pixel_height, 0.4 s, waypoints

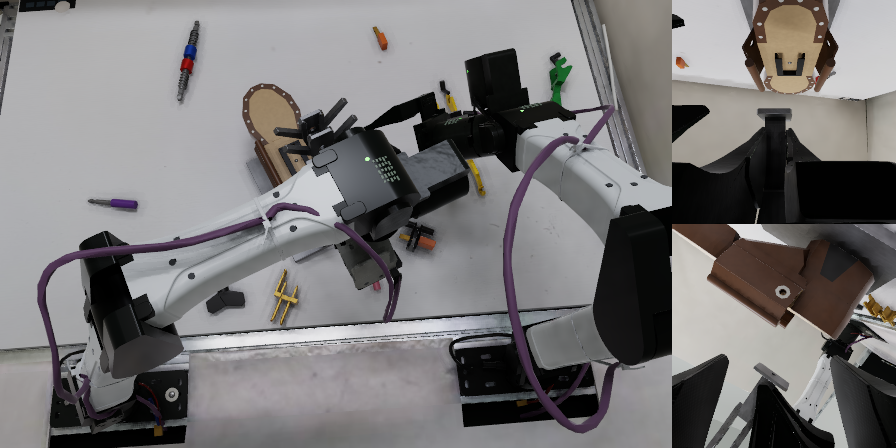R 50 661 334, -80 58 14, 26 55 -79, 86. L -23 604 285, -21 87 45, -89 1 -45, 16. Camera 804, -1 94 33, 100 1 0

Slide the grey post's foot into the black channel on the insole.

R376155153501499504500 L325188164499500504484
